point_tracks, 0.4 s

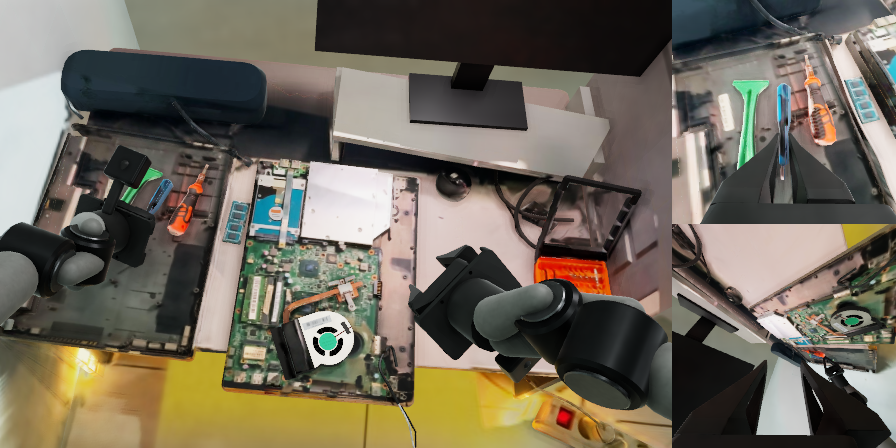R 107 61 659, -31 -22 92, -70 71 -6, 41. L -274 -5 833, 18 -15 97, 92 38 -11, 12. Camera 783, 7 -44 -89
0: (489.5, 317.2, 0.548)
1: (449.6, 258.4, 0.661)
2: (411.9, 297.3, 0.657)
10: (95.5, 234.9, 0.716)
11: (154.0, 224.9, 0.831)
12: (134.2, 216.5, 0.835)

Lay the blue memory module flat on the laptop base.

0: (490.6, 319.2, 0.549)
1: (450.1, 261.2, 0.663)
2: (412.3, 300.4, 0.658)
10: (97.7, 233.5, 0.718)
11: (161.8, 226.0, 0.832)
12: (130.7, 212.7, 0.838)
